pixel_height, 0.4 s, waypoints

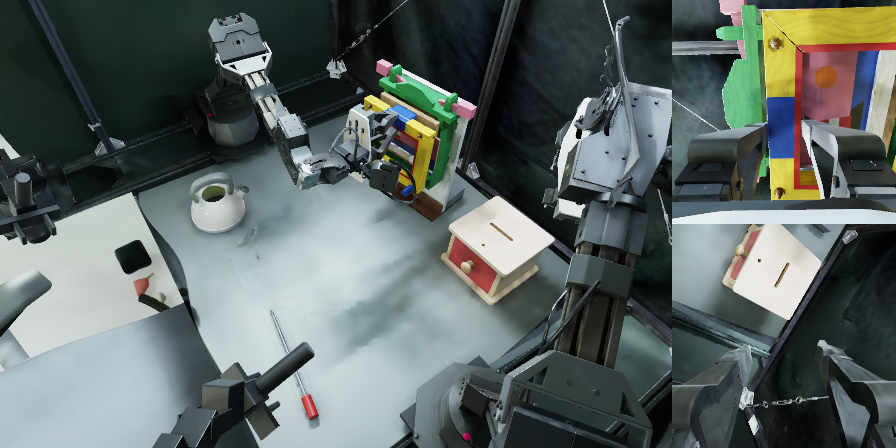R 302 436 442, 16 89 43, 32 -46 83, 47. L 107 526 709, 74 3 67, -3 100 -1, 25. Camera 794, -1 76 65, 100 1 0

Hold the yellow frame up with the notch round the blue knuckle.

R556186359500500500501 L396112288498498496475
